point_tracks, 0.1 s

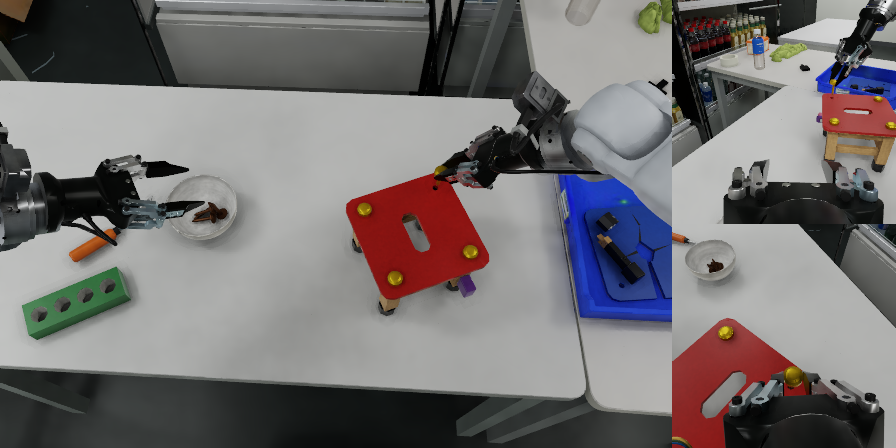R 164 -80 844, -51 12 86, 49 -78 39, 22. L -203 -52 763, 76 -14 63, 47 79 -39, 59. Camera 896, 0 -45 -89
0: (501.9, 154.4, 0.742)
1: (436.7, 181.9, 0.836)
2: (447.9, 161.9, 0.852)
10: (100.6, 195.7, 0.687)
11: (200.3, 209.0, 0.747)
12: (179.8, 165.5, 0.778)

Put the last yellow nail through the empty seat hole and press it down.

0: (499.0, 157.1, 0.748)
1: (437.7, 178.9, 0.846)
2: (443.1, 169.3, 0.854)
10: (100.8, 195.8, 0.687)
11: (200.7, 209.5, 0.747)
12: (179.8, 165.3, 0.779)
